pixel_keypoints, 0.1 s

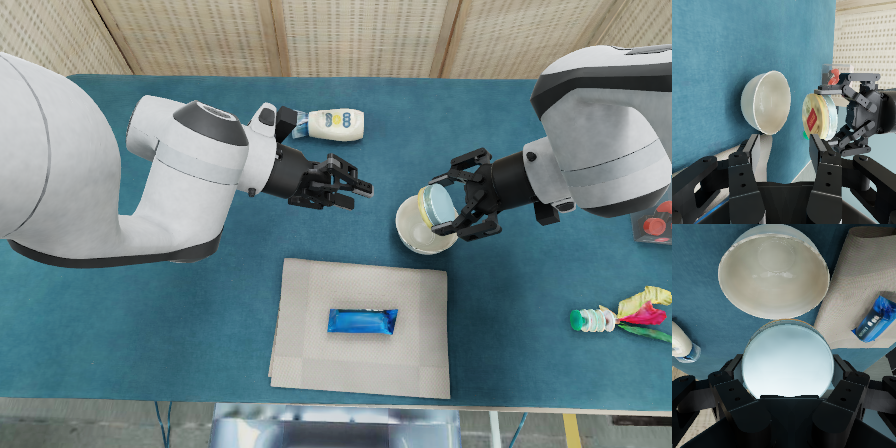R 166 -29 701, -73 26 63, -4 91 -42, 73. L 29 -45 690, 85 25 47, 53 -34 -78, 45. Camera 775, 0 -42 -91

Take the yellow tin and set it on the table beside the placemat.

R684441498614460499617503523 L466422499541450516514471510
